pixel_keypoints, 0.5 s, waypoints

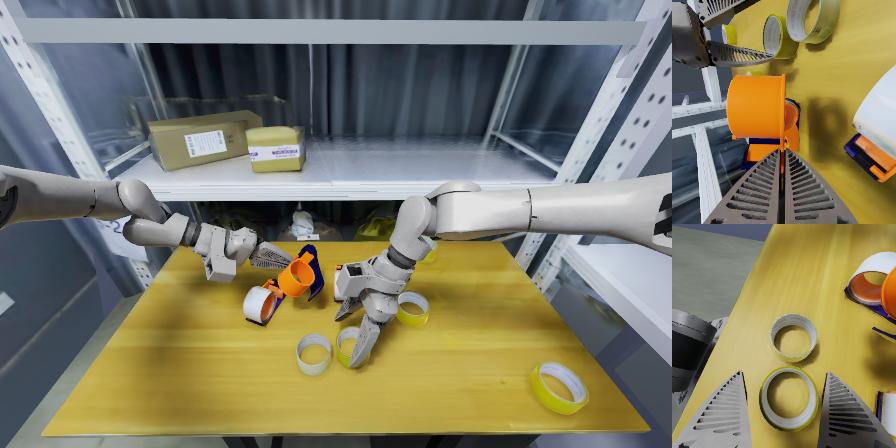R 24 262 620, -40 81 42, -27 -55 79, 105. L -124 106 734, 80 32 51, -58 65 50, 4. Base. Camera 648, 0 -82 -58

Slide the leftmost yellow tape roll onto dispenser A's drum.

R541610505526704503509629509 L412540500453561497456555503 B500500500
